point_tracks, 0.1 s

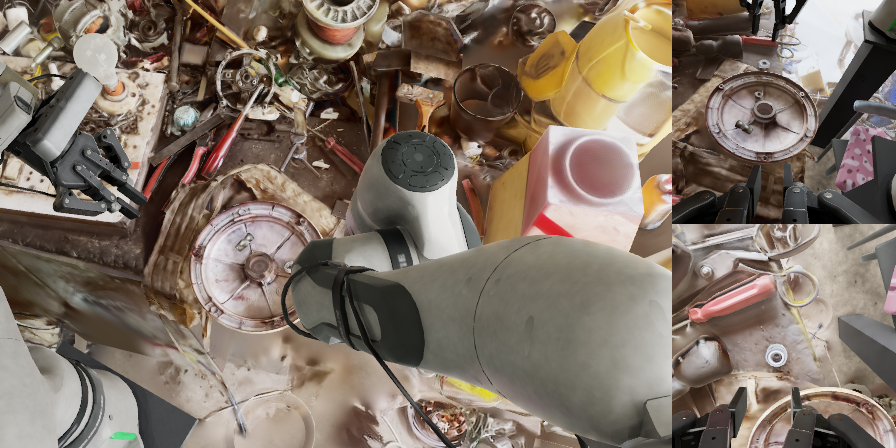R 32 57 974, -12 33 93, -61 72 -33, 41. L -273 -27 945, 64 57 52, -26 80 -54, 22. Camera 1013, 0 -40 -92
0: (374.2, 238.0, 0.861)
1: (372.5, 249.2, 0.984)
2: (346.0, 281.9, 0.963)
10: (56.7, 148.5, 0.882)
11: (125.8, 216.6, 0.933)
12: (139.0, 192.0, 0.956)

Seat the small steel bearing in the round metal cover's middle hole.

0: (377.9, 250.4, 0.868)
1: (376.1, 257.0, 0.991)
2: (348.2, 289.0, 0.973)
10: (56.8, 148.4, 0.882)
11: (125.8, 216.6, 0.934)
12: (138.9, 192.0, 0.956)
